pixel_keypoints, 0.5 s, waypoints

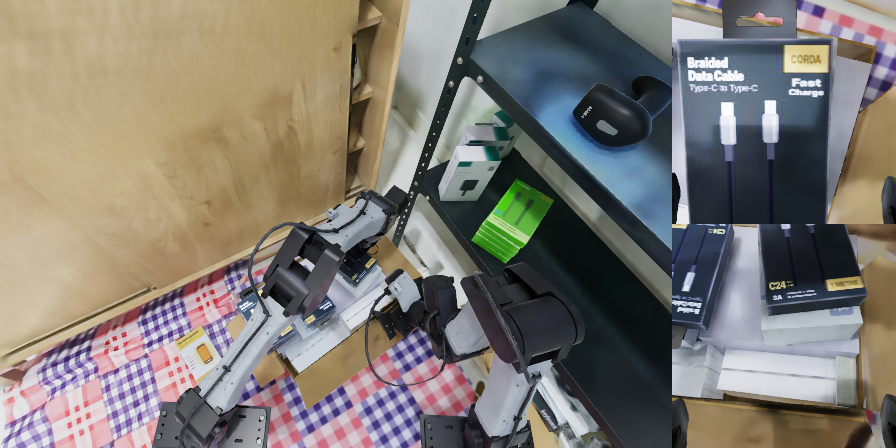R 129 183 919, -51 -13 85, 73 -59 34, 97. L 42 58 1005, -25 31 92, 66 -64 39, 98. Camera 1226, 2 -49 -87

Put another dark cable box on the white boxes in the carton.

R588639500535639499571589501 L530517508530513508499560504
